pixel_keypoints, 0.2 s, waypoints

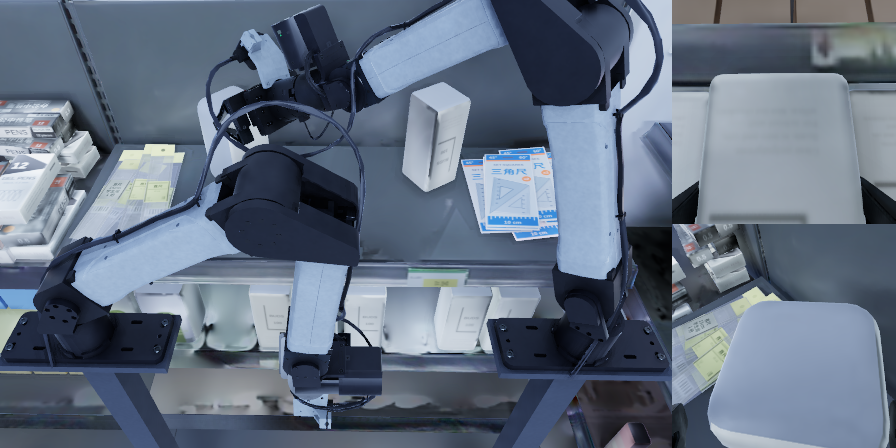R -143 -173 784, -74 3 67, 57 -50 66, 98. L -32 208 871, 2 0 100, -100 -1 2, 67. Camera 581, 0 -71 -70

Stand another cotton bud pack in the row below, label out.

R446321520373359543433316525 L479699519465671517504672516
